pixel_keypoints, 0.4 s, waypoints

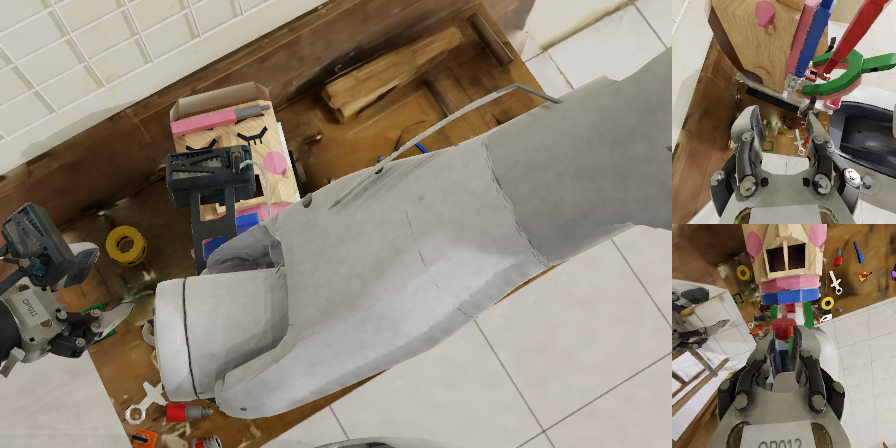R -82 49 809, -9 -9 99, 99 -13 8, 20. L -223 60 887, 69 -30 66, 60 74 -30, 58. Camera 1114, 0 -26 -97

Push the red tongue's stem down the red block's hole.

R424607535408570530437558528 L164659500298638500255544501
